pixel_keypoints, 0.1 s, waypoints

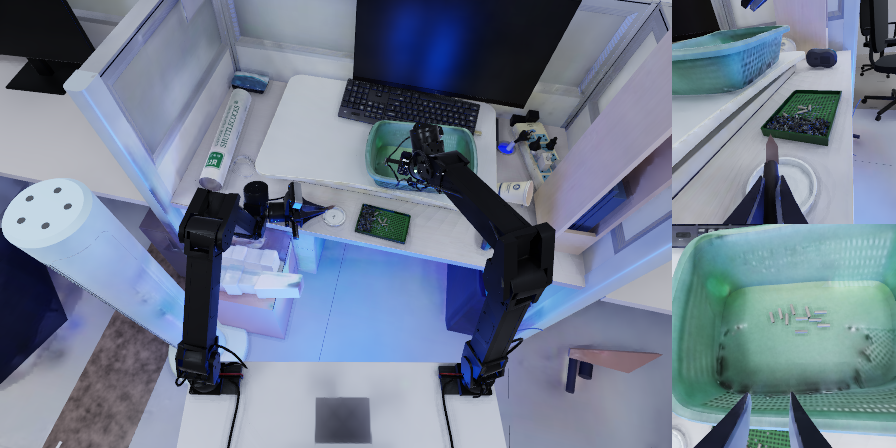R 201 -151 972, 1 -19 98, 98 20 3, 25. L -44 -39 1048, 98 -7 17, 14 89 -44, 11. Camera 873, 2 -51 -86

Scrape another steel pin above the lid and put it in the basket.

R584429488566420489581425489 L442483499485485501484474497
